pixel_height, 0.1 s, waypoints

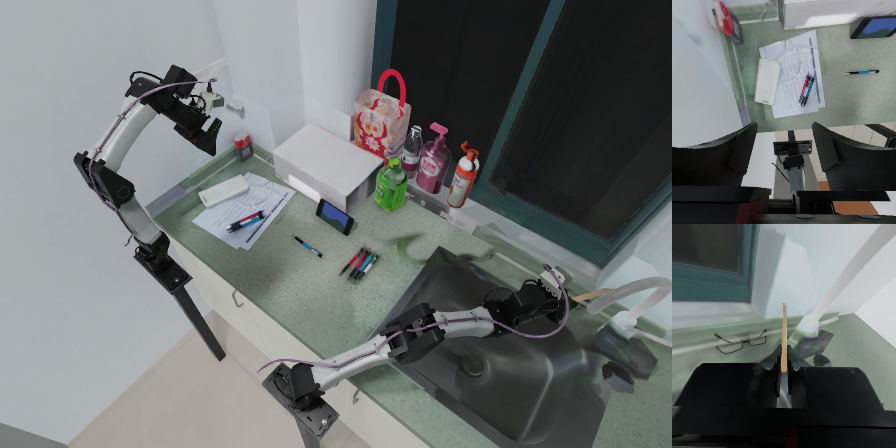R 634 981 494, 95 -2 32, 30 -36 -89, 7. L -399 815 934, 36 86 36, 72 -1 -69, 87. Camera 1312, 0 79 61, 100 0 0

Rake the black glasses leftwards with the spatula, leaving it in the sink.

R565307295495501509493 L196144507502495504501
